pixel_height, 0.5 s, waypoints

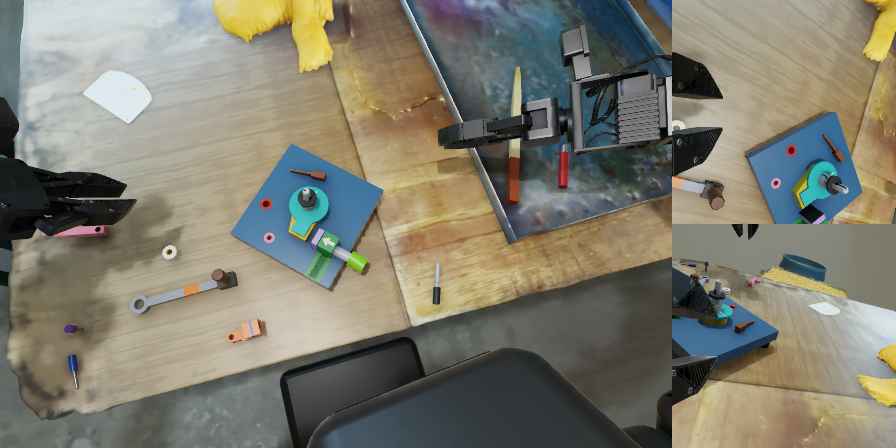R 187 538 329, -87 48 10, 49 82 31, 35. L -319 502 207, 42 84 35, 61 2 -79, 26. Camera 709, 0 95 32, 100 0 0

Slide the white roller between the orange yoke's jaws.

R448139171500500500501 L077228148524497472501
